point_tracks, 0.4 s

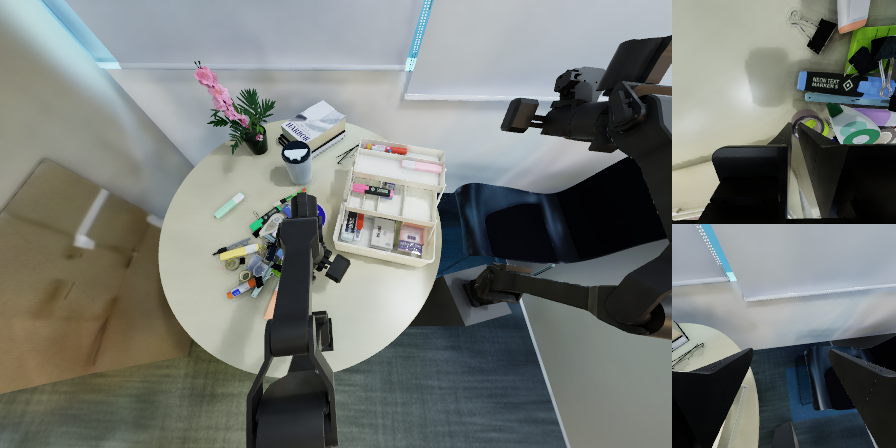R 451 -239 517, 10 -42 90, 99 15 -4, 86. L -53 96 621, 5 32 95, -86 -47 21, 5. Camera 652, 1 -42 -91
0: (575.5, 121.3, 0.408)
1: (507.1, 118.2, 0.519)
2: (553.6, 124.2, 0.515)
10: (310.1, 249.1, 0.508)
11: (313.3, 256.0, 0.624)
12: (320.8, 260.6, 0.619)

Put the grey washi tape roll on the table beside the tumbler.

10: (309.0, 246.5, 0.489)
11: (313.3, 254.5, 0.604)
12: (319.5, 258.2, 0.600)
